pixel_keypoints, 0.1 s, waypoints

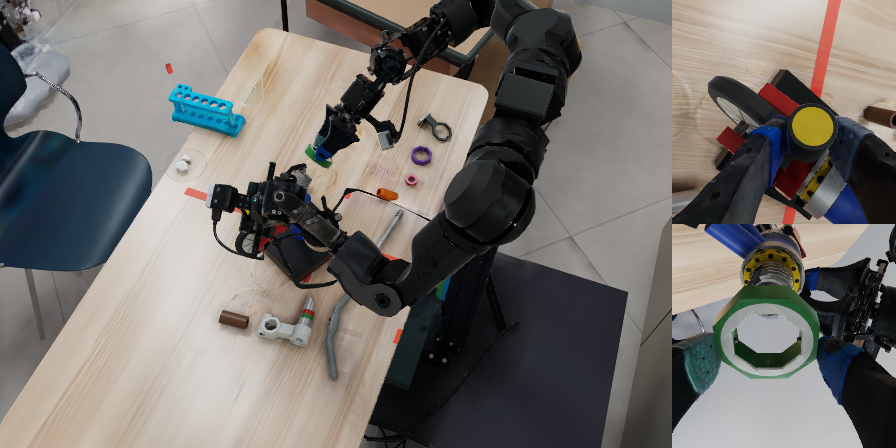R -31 -129 1289, -61 75 26, 9 39 -92, 52. L -151 -16 1296, -35 10 93, 18 -97 17, 22. Camera 1240, 0 -56 -83

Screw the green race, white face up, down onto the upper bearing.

R517325503477400487478409516 L434475500419479498416494501
